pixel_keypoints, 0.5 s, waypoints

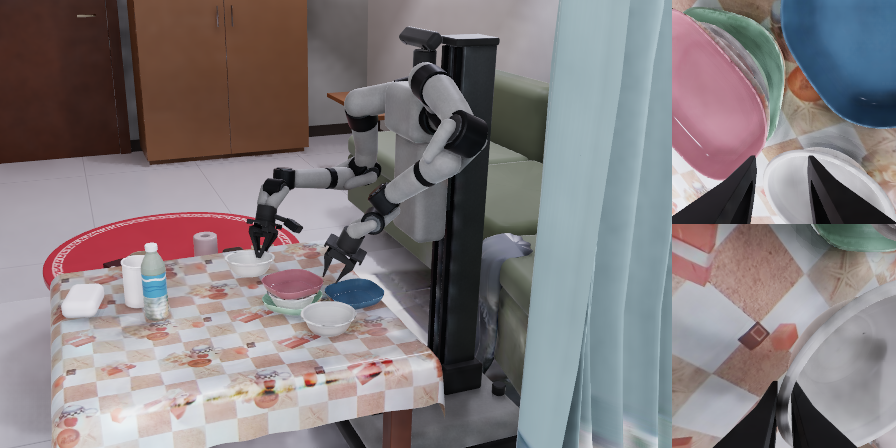R -211 83 2074, -15 99 -5, -35 -10 -93, 9. L -11 131 1882, -42 82 40, 88 47 -4, 32. Camera 873, 0 -94 -34

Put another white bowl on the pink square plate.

R436460480433525478430525481 L527540464518607466497587471
